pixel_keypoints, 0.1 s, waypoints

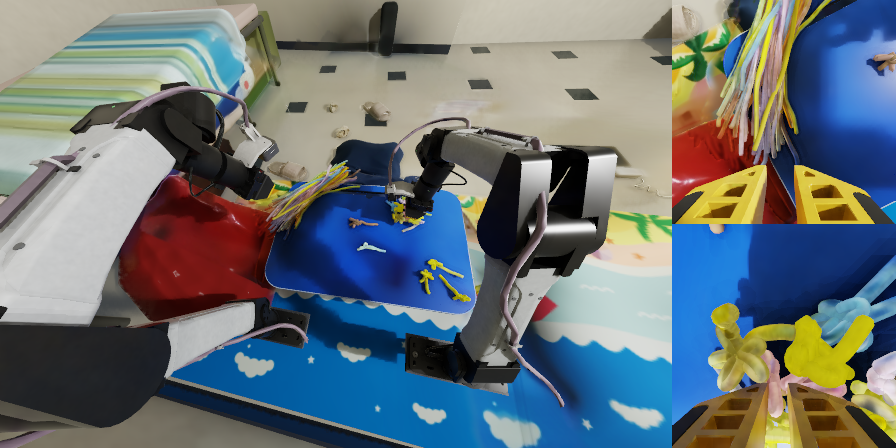R 229 -33 593, -12 60 79, 22 -76 61, 10. L -172 -91 458, 32 9 94, 81 48 -32, 15. Camera 562, -8 -45 -89

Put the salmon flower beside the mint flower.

R591441498572487504572480494 L386417499436450497424439502
